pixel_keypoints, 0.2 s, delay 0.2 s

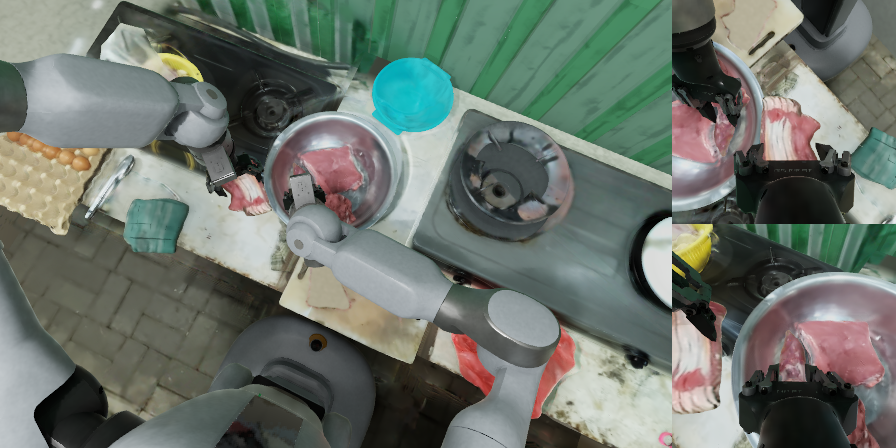R -84 -89 981, -14 -36 92, 98 -20 7, 38. L -211 -80 914, 5 31 95, -91 40 -8, 78. Camera 988, 0 -22 -97

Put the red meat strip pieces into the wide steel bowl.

R471467502458448503479442501 L392411500389458501425435500
